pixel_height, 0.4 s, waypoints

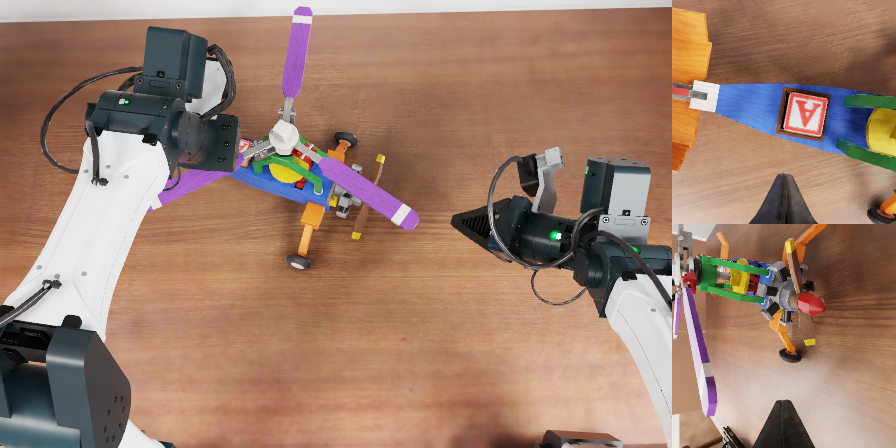R 153 731 282, -77 49 40, 54 84 1, 0. L -166 724 387, 6 91 41, 99 0 -14, 0. Camera 904, -1 93 36, 100 1 0

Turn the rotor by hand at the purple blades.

R463221173500500500500 L221178183502507499500
